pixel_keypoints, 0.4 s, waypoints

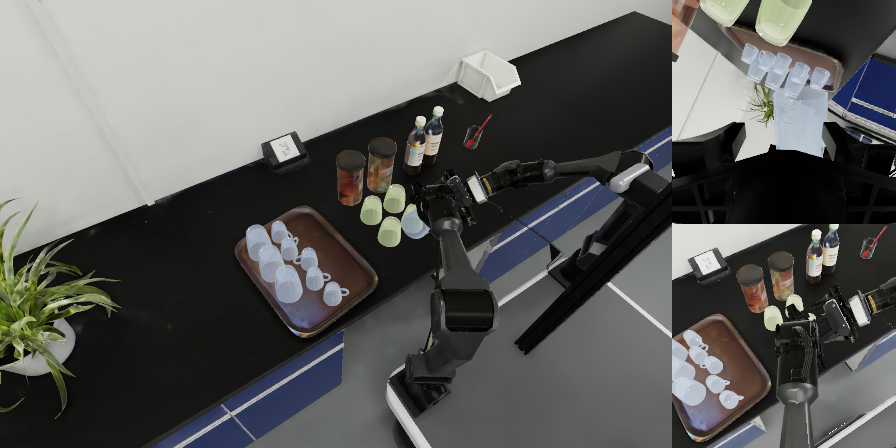R 280 -48 1057, -91 38 13, 36 91 -20, 84. L 242 -21 1003, 13 15 98, -44 -88 19, 61. Camera 1002, 0 -62 -78

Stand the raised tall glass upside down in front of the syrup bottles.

R641449501591447501608502500 L597469489587468487595488497
